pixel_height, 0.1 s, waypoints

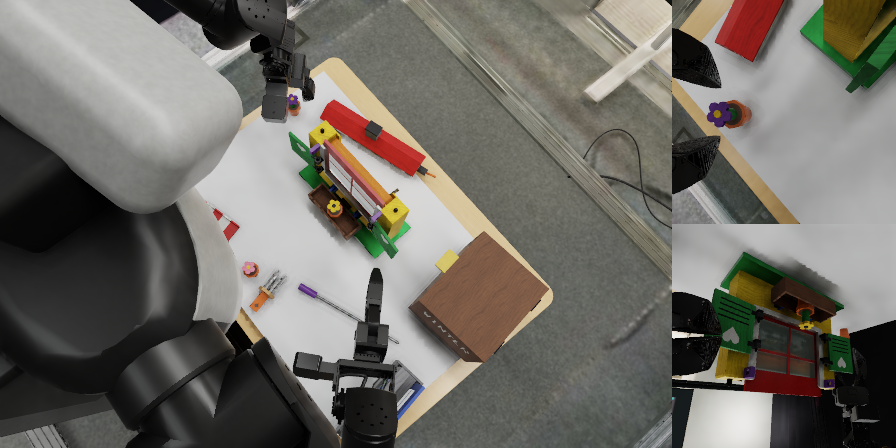R 76 970 150, 11 34 93, 4 -94 34, 0. L -100 1070 577, 2 100 9, -99 1 11, 48. Camera 1142, 0 97 25, 100 0 0

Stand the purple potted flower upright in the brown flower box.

R376273172500500500500 L293099063500501500501
